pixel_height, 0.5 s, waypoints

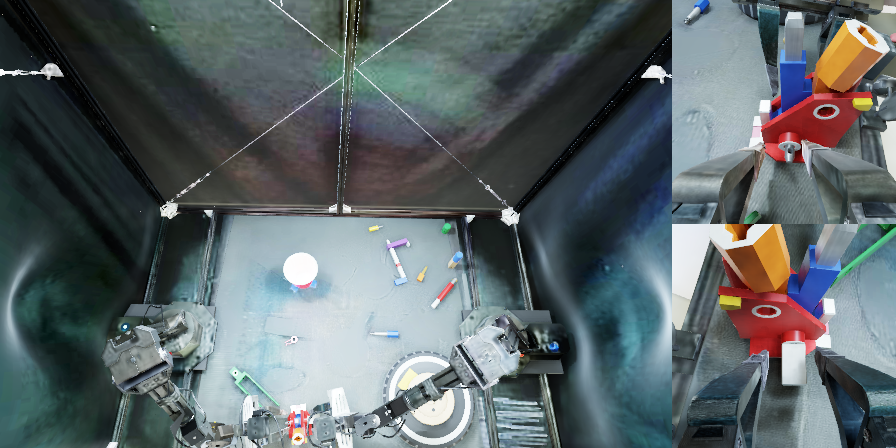R -36 1206 -7, -76 65 -3, -16 -14 98, 36. L -116 1202 -9, 83 54 15, 18 0 -98, 29. Camera 1238, 2 90 44, 100 -2 0

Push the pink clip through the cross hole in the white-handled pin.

R321420045501500499501 L273422056500499503501
